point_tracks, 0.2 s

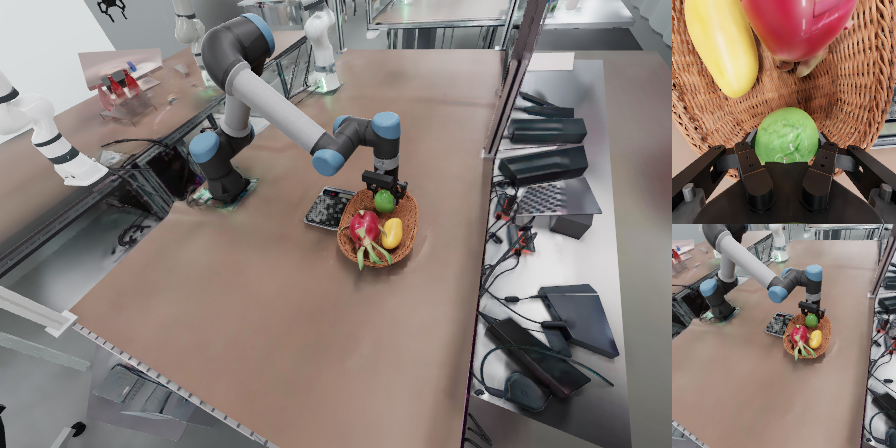R 173 -85 953, 13 65 75, -86 -30 41, 63. Camera 747, -13 -65 -75
0: (386.2, 172.2, 0.864)
1: (397.2, 202.8, 0.936)
2: (375.0, 196.5, 0.970)

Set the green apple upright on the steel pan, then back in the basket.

0: (386.0, 173.8, 0.868)
1: (391.4, 202.6, 0.949)
2: (380.0, 199.3, 0.967)
